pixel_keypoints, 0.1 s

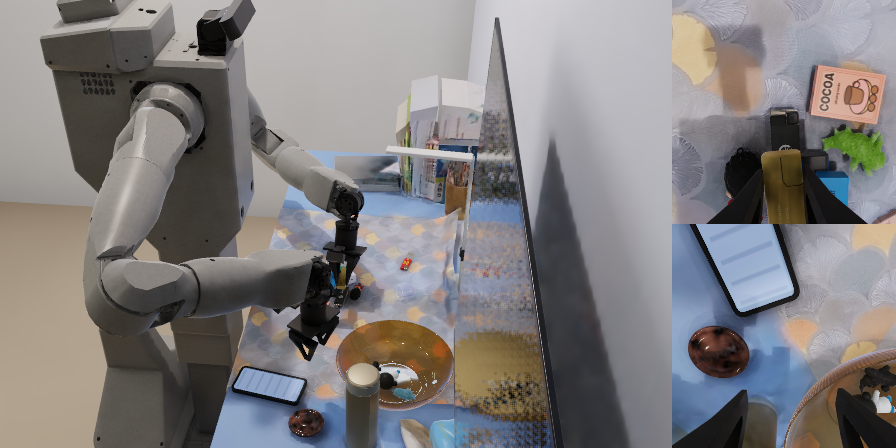R -47 274 1665, 1 83 56, 59 -46 67, 55. L 16 147 1981, -9 96 25, -96 -15 24, 24. Camera 1304, 0 -83 -56

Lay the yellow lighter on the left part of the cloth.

R478623500468701499490670501 L509518500502582498509584501
